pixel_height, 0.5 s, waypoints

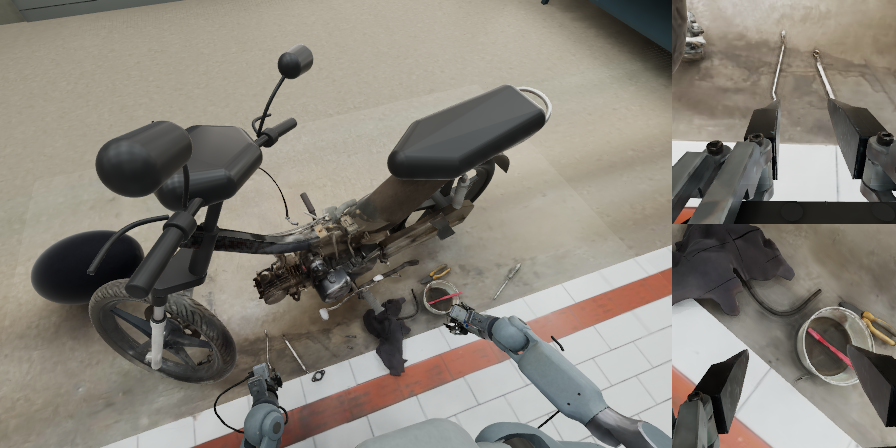R 411 1208 398, -27 85 46, 45 -31 84, 68. L -228 1219 211, -16 81 56, 94 -5 35, 31. Camera 1493, 0 83 55, 100 0 0

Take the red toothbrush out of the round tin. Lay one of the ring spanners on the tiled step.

R450308231497479475486 L280364205488488497499
